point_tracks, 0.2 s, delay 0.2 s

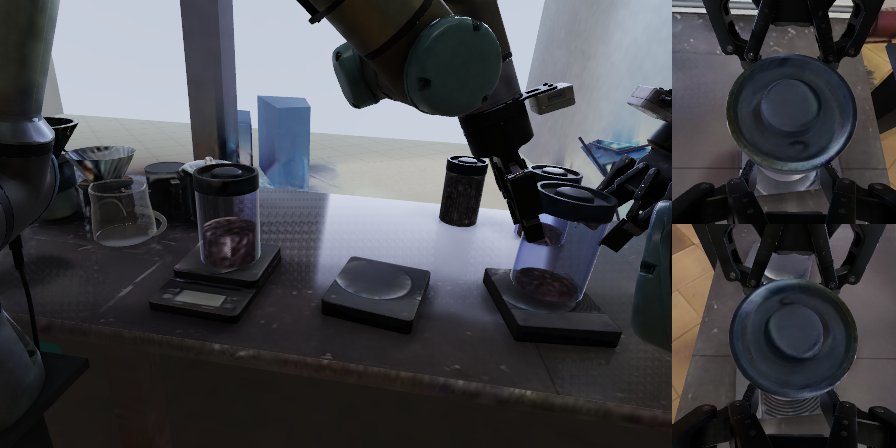R 347 10 545, -51 76 40, 14 -38 91, 60. L 256 2 557, 41 86 29, -14 38 -92, 61. Camera 334, 5 -92 -39
0: (678.8, 155.6, 0.497)
1: (616.2, 244.7, 0.508)
2: (589.2, 220.1, 0.581)
10: (500.9, 142.8, 0.522)
11: (536.3, 237.9, 0.520)
12: (519.4, 214.8, 0.594)

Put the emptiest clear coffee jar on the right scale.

0: (678.1, 164.3, 0.500)
1: (615.6, 252.5, 0.512)
2: (588.9, 227.1, 0.584)
10: (500.3, 150.6, 0.524)
11: (536.2, 244.9, 0.522)
12: (519.7, 221.2, 0.596)
